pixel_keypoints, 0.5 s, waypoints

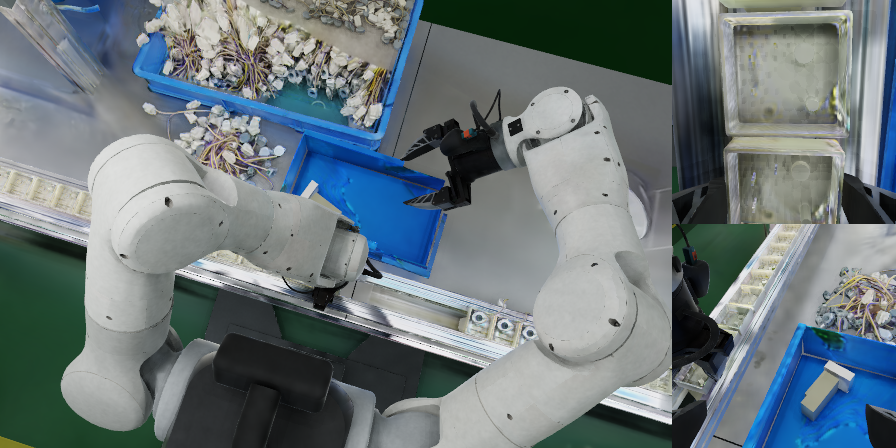R 131 -76 849, -78 26 58, -5 -94 34, 79. L -7 109 980, -1 26 97, 30 -92 25, 51. Camera 1114, 1 -25 -97

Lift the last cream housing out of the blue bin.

R641399500579476499573394501 L496567501502553502490611499
